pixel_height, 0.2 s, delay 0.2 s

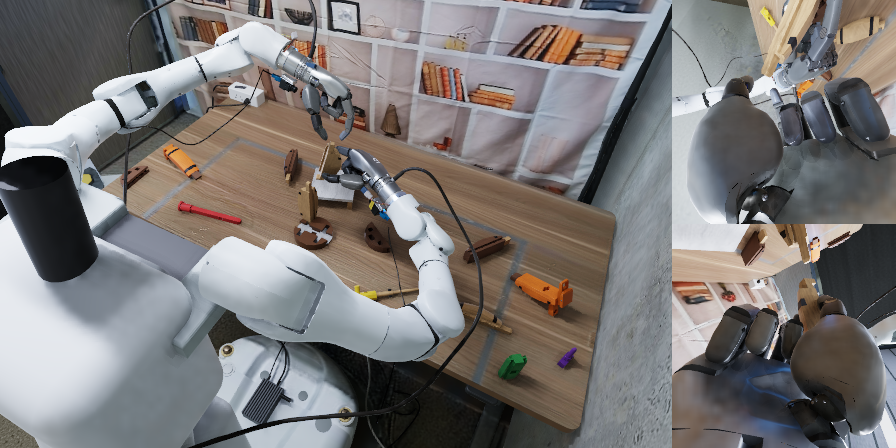R -21 727 868, -81 50 30, -16 30 -94, 30, tips -60 -145 231, -60 -188 231, -28 -136 138, -7 -141 132, 7 -152 120. L -4 594 825, 0 81 -59, 96 17 22, 28, tips -65 148 220, -64 186 220, -32 148 126, -15 158 120, 5 162 111. Camera 965, 0 73 68, 100 0 0

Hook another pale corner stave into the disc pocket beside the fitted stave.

R326191177482523496470t500501500i500501500 L325139361514507501503t500501500i500499500
